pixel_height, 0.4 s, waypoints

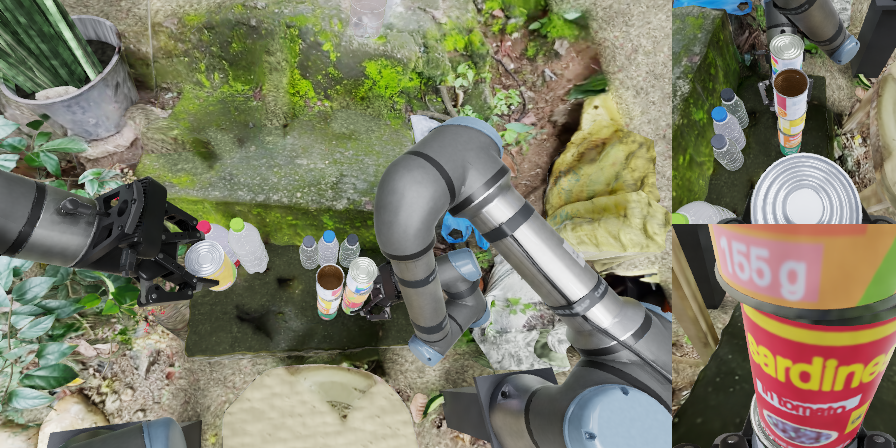R 85 856 192, -81 57 -16, -20 -1 98, 53. L -162 470 157, 57 82 7, 12 1 -99, 55. Camera 913, 4 90 44, 100 -5 0

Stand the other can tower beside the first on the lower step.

R350302051500500500527 L211265443499499500485
